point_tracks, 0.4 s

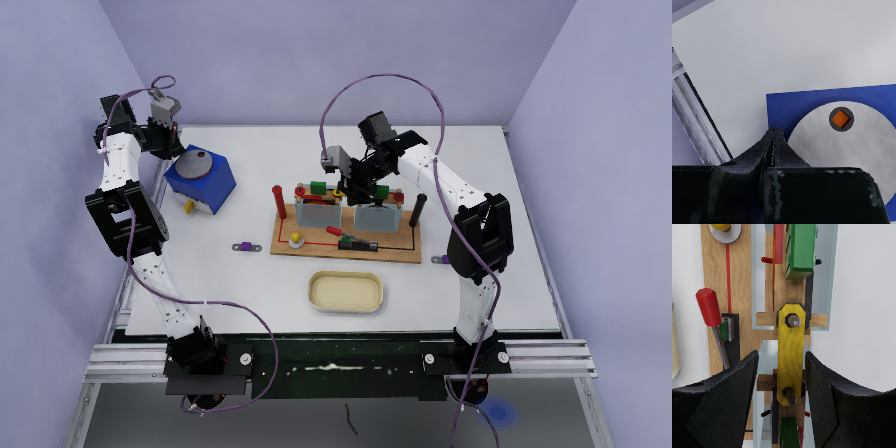R 36 -74 957, -63 32 71, 5 -89 45, 39. L -434 -211 1040, 36 -27 89, 89 40 -24, 0. Camera 942, 0 -50 -86
0: (383.2, 176.1, 0.872)
1: (349.4, 205.2, 0.944)
2: (350.2, 185.8, 0.971)
10: (146.7, 153.2, 0.933)
11: (184.5, 150.1, 1.037)
12: (178.9, 147.6, 1.042)

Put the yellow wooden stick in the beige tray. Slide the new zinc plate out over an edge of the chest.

0: (383.3, 173.6, 0.869)
1: (349.0, 201.8, 0.942)
2: (350.1, 181.8, 0.967)
10: (145.7, 152.0, 0.926)
11: (183.6, 148.6, 1.030)
12: (177.9, 146.0, 1.035)
